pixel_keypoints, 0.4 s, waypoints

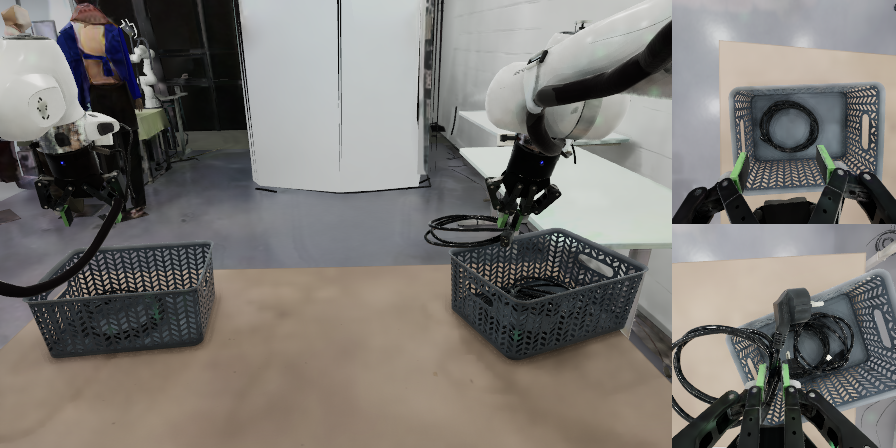R 331 -3 858, -9 80 59, 99 12 -1, 16. L -469 -3 875, -1 82 58, 99 -8 14, 80. Camera 535, -3 -93 -37

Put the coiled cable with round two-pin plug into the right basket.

R731420499702502499712503499 L241416500290495500232501500
